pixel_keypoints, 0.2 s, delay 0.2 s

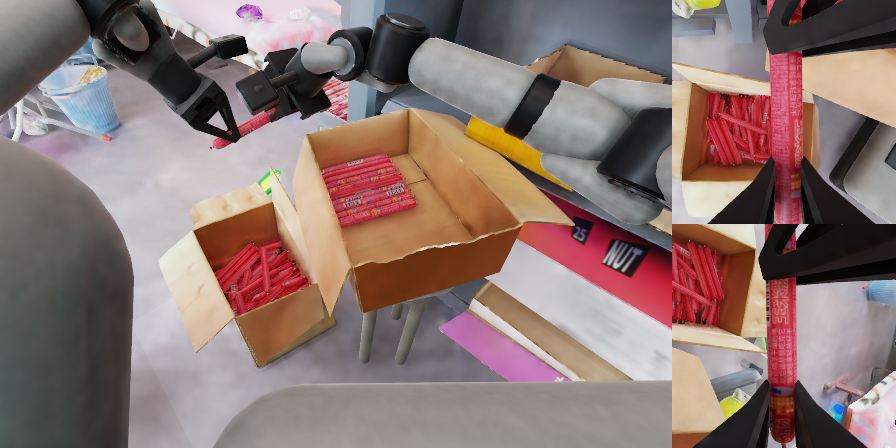R -105 -187 558, -60 29 75, -54 -83 -11, 14. L -169 -146 536, 47 48 74, 58 46 -67, 15. Base. Camera 864, 0 -69 -72

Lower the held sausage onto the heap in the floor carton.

R477267500447354501429315498 L334277501399370505393363496 B500500500
